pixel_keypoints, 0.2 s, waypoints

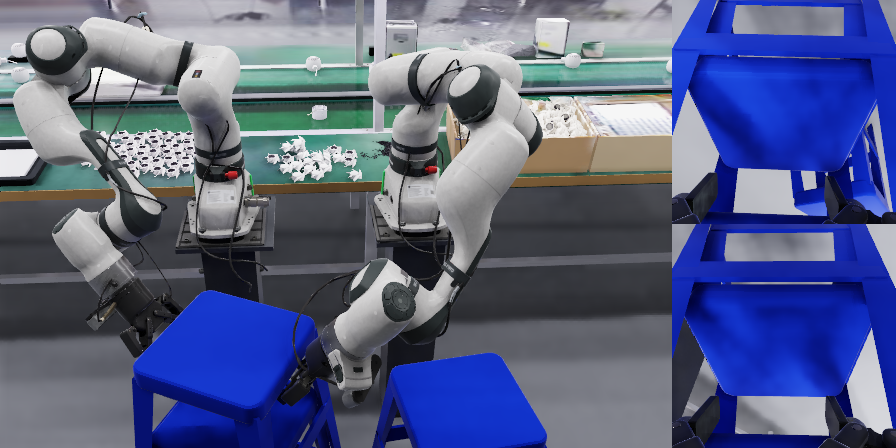R -92 320 1301, -56 55 62, -38 49 -78, 89. L -340 268 1385, 58 79 21, 37 -48 79, 89. Camera 891, 0 -84 -54

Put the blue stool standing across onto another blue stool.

R496700490477716491455774491 L301619499350661502321710502
